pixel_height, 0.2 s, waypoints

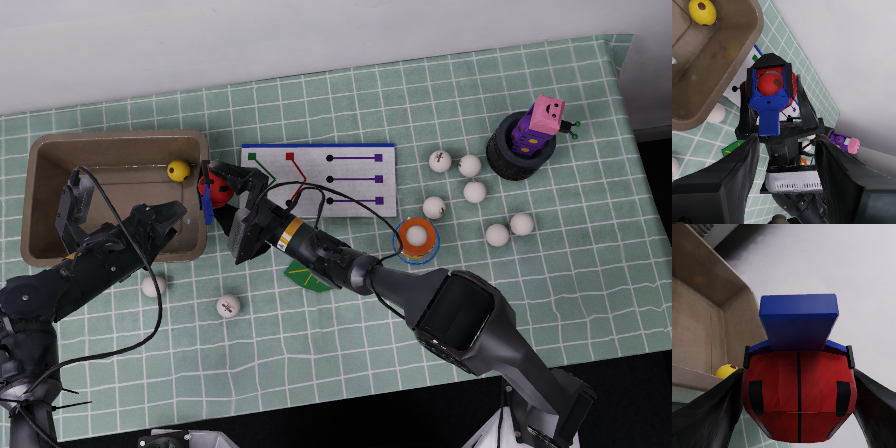R -193 849 260, -83 1 56, 31 -83 47, 70. L -232 756 182, 50 61 62, 45 -79 42, 44. Camera 1002, 0 97 23, 100 0 0

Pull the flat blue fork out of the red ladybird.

R210178173503504511489 L177216235500500499499
